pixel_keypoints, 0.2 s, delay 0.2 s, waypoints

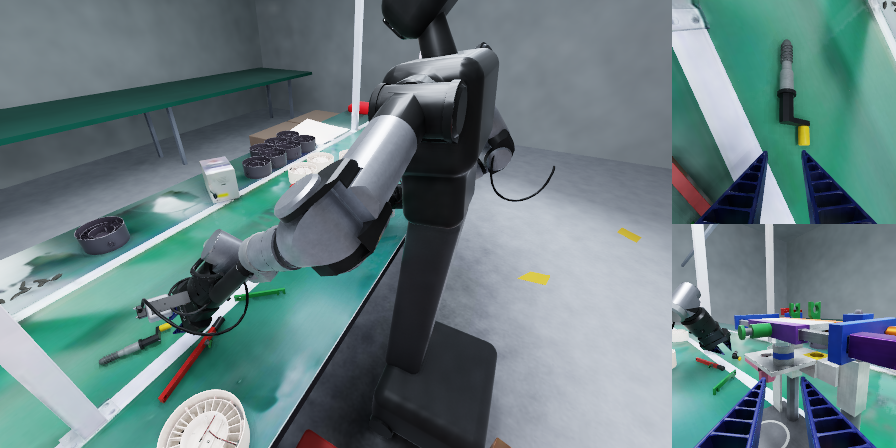R 43 -89 979, -92 -1 -38, -31 -55 78, 34. L -382 237 704, -71 60 36, -49 -79 36, 33. Camera 644, 0 -83 -56

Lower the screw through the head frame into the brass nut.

R545461500516465504510455496 L360615506329641500334668503
